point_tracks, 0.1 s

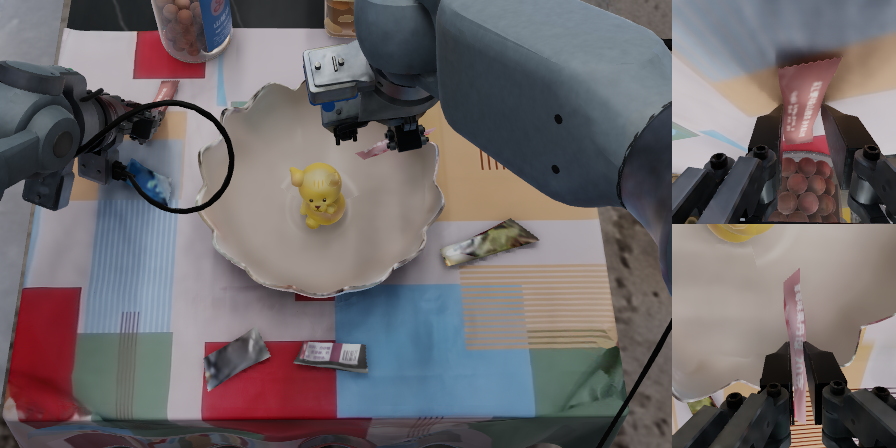R 70 -97 865, 4 21 98, -17 -96 21, 10. L -241 -147 986, 19 -20 96, -94 -32 12, 24. Camera 868, 2 -39 -92
0: (401.5, 101.7, 0.748)
1: (398.9, 152.3, 0.862)
2: (394.1, 128.3, 0.868)
10: (108.4, 118.0, 0.870)
11: (137.1, 107.3, 0.988)
12: (167.6, 117.6, 0.983)

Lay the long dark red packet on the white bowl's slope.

0: (388.0, 103.1, 0.764)
1: (389.5, 153.2, 0.877)
2: (383.8, 137.8, 0.883)
10: (108.3, 117.6, 0.870)
11: (145.4, 110.0, 0.987)
12: (159.2, 114.6, 0.985)
